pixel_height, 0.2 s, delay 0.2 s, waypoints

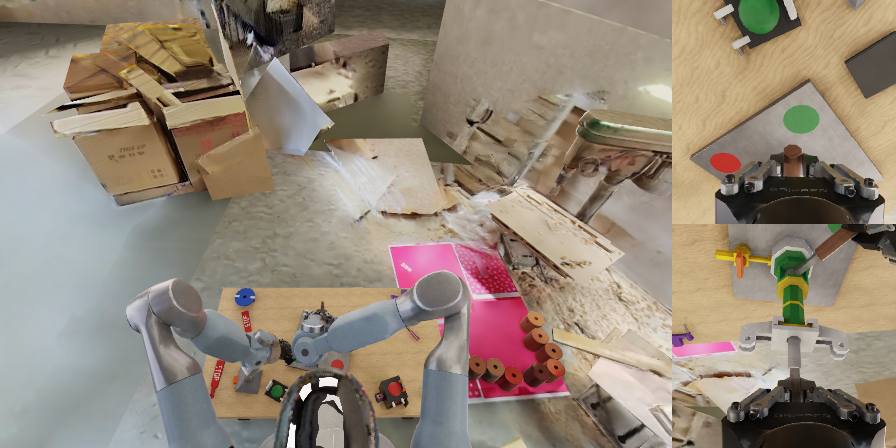R -22 1045 556, 7 70 71, -99 0 11, 11. L -110 1239 487, 40 86 32, -62 0 78, 20. Camera 1676, 2 74 68, 100 -2 0

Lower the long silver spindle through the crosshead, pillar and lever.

R322313615500499500489 L299353437500500500482
